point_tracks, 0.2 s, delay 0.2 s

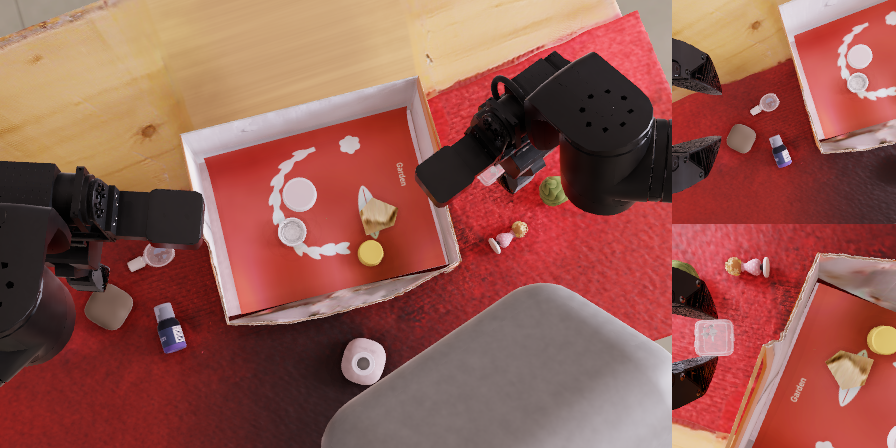R 190 -73 1148, -1 18 98, -60 -79 14, 35. L -243 25 988, -1 19 98, -6 98 -19, 42. Camera 1158, 0 -19 -98
0: (510.8, 137.8, 1.030)
1: (506.0, 181.7, 1.144)
2: (478.2, 146.7, 1.152)
10: (74.0, 226.5, 0.870)
11: (101.2, 277.1, 0.982)
12: (107.6, 219.3, 0.994)

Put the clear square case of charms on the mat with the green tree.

0: (507.2, 146.3, 1.055)
1: (507.3, 193.3, 1.167)
2: (473.7, 151.3, 1.178)
10: (74.2, 226.7, 0.870)
11: (101.4, 277.3, 0.982)
12: (107.7, 219.5, 0.994)
